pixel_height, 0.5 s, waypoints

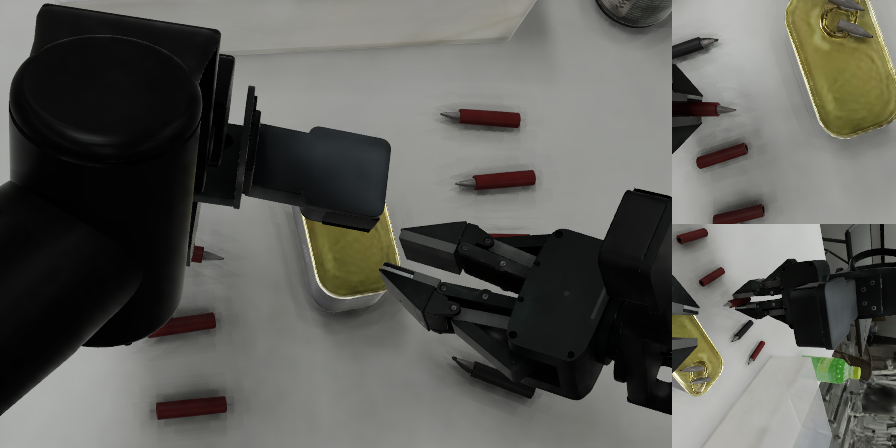R 181 757 256, -81 43 40, 44 0 90, 18. L 28 817 282, 6 100 0, -12 0 -99, 11. Camera 856, 16 93 34, 99 -17 0

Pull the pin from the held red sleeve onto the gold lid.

R335247111501500500501 L233214090505532468489
